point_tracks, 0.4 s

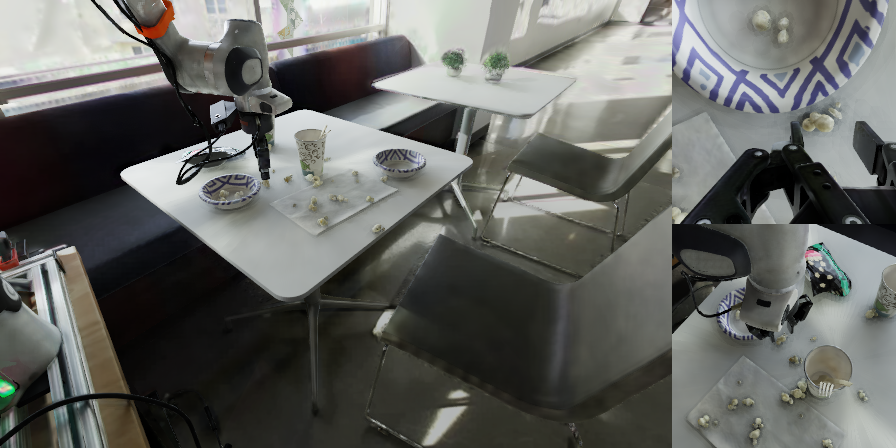R -189 -137 911, 1 80 59, -29 -57 77, 44. Camera 463, -1 -81 -59
0: (257.6, 127.5, 0.840)
1: (265.8, 177.4, 0.886)
2: (262.6, 166.5, 0.936)

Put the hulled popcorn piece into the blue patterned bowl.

0: (259.1, 127.3, 0.843)
1: (267.4, 177.1, 0.889)
2: (264.2, 166.5, 0.938)
